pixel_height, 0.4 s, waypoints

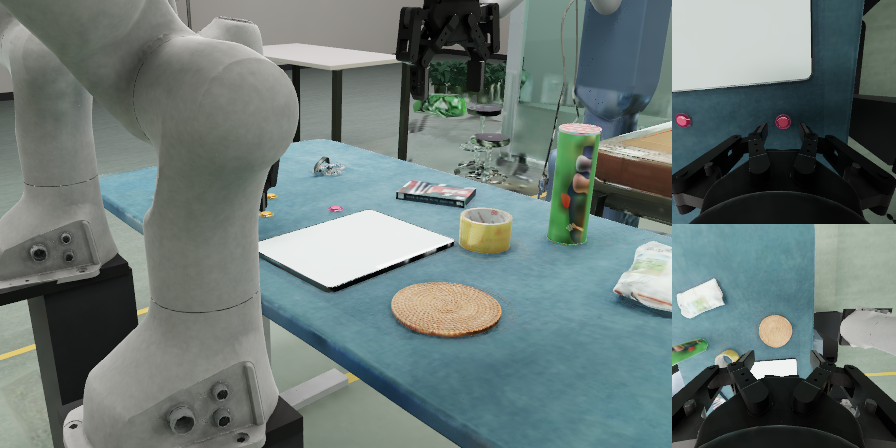R 136 130 813, 2 100 0, -81 1 -59, 85. L -165 399 1169, 1 100 0, -81 1 -59, 50. Camera 449, 0 35 94, 100 0 0

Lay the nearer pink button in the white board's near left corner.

L249225013500500500499
